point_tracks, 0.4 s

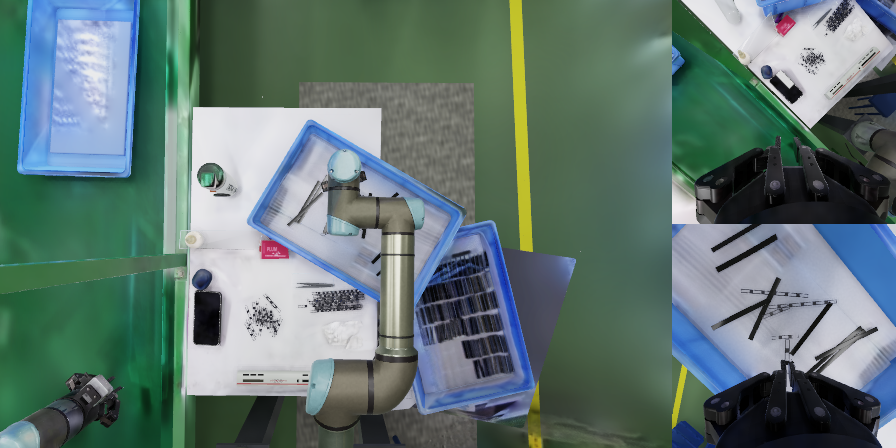R 22 -116 1243, 1 5 100, -96 27 -1, 7. L -515 375 959, -1 4 100, 69 72 -2, 23. Camera 1323, 0 -4 -100
0: (344.0, 178.8, 1.123)
1: (347.7, 183.8, 1.243)
2: (339.0, 186.3, 1.243)
10: (79.9, 408.1, 0.840)
11: (117.8, 394.1, 0.959)
12: (105.0, 380.5, 0.960)

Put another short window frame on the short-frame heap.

0: (341.7, 181.7, 1.100)
1: (345.7, 186.5, 1.220)
2: (337.0, 189.0, 1.220)
10: (79.8, 408.1, 0.840)
11: (117.7, 394.1, 0.959)
12: (105.1, 380.5, 0.960)
